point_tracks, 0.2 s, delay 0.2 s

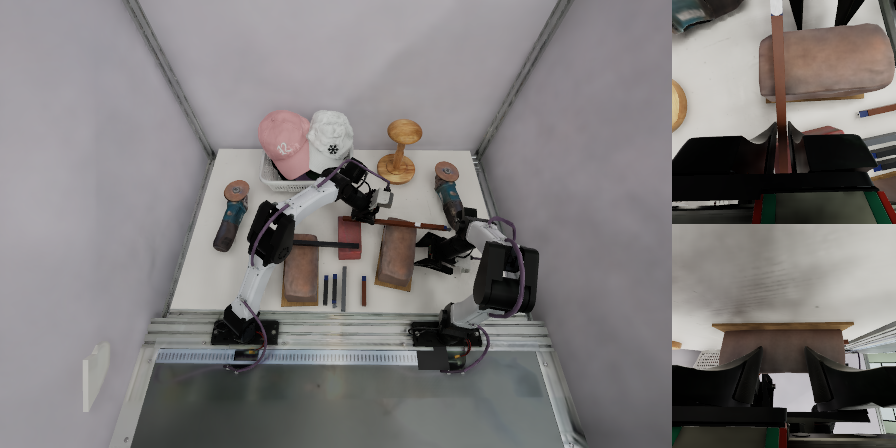R 277 104 999, -41 40 82, -21 83 -51, 65. L 126 -15 1015, 74 47 47, -23 85 -48, 14. Camera 964, -1 -51 -86
0: (444.0, 242.6, 0.900)
1: (419.6, 244.0, 1.020)
2: (417.8, 266.6, 0.977)
10: (347.4, 201.6, 0.958)
11: (372.2, 223.7, 1.007)
12: (373.9, 215.3, 1.023)

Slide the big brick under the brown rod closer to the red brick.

0: (435.3, 239.4, 0.892)
1: (407.8, 237.7, 1.008)
2: (405.8, 261.3, 0.968)
10: (347.5, 200.0, 0.949)
11: (373.1, 220.3, 1.001)
12: (374.2, 215.3, 1.010)
